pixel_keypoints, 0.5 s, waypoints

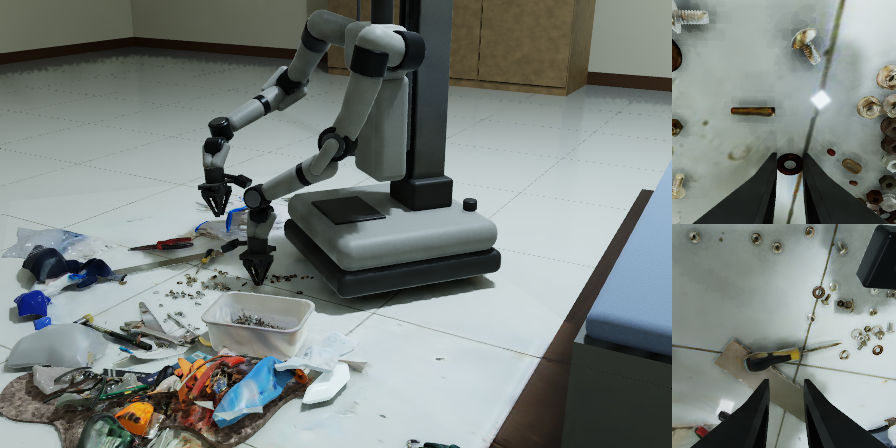R -341 -34 2178, 8 97 23, -32 24 -92, 22. L -217 158 2095, -1 94 35, 40 -32 86, 16. Base. Camera 879, 0 -94 -34

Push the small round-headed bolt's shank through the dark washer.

R379422500388479502380486498 L423523498427579496422585500 B500500500
